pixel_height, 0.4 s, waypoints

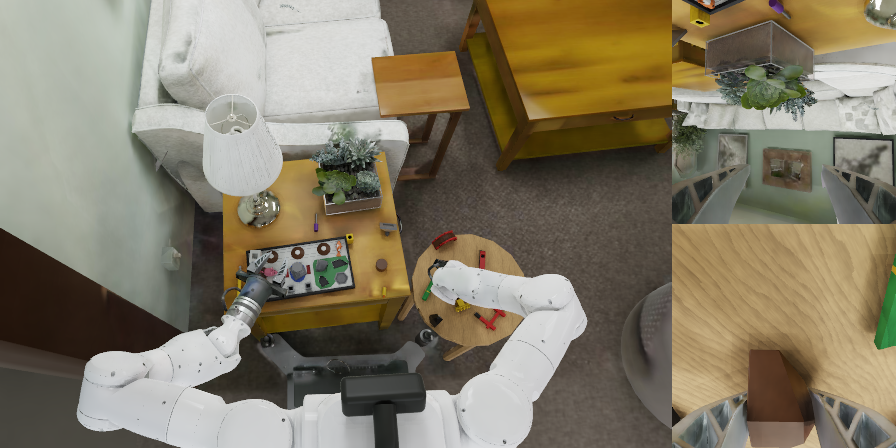R 388 1414 458, 29 87 39, -80 0 59, 34. L -177 1204 422, 38 26 89, -92 1 39, 43. Camera 1433, -1 92 40, 100 1 0

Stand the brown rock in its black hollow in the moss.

R461263076500500500490 L276259229500500500499
